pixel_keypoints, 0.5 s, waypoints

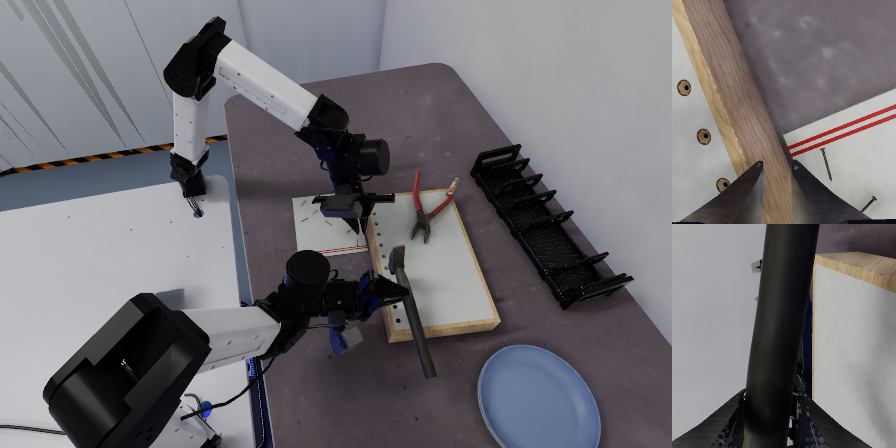R 112 121 628, 97 0 24, -21 52 83, 21. L 52 10 778, 26 77 58, -91 -2 42, 12. Camera 719, 0 -57 -82

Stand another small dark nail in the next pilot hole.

R497609500567601514562608486 L505451505511492543521502542
